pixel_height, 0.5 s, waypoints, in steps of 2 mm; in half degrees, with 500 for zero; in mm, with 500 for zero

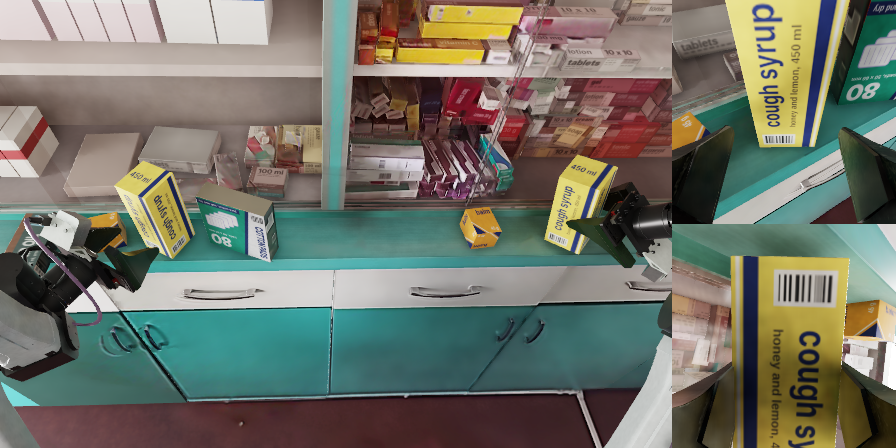R 483 599 519, -34 80 49, -69 14 -71, 68. L -339 615 450, 47 1 88, 88 0 -47, 86. Camera 1591, 2 78 63, 100 -3 0

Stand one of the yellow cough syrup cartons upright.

R571215493504498523496 L132241488500500500501
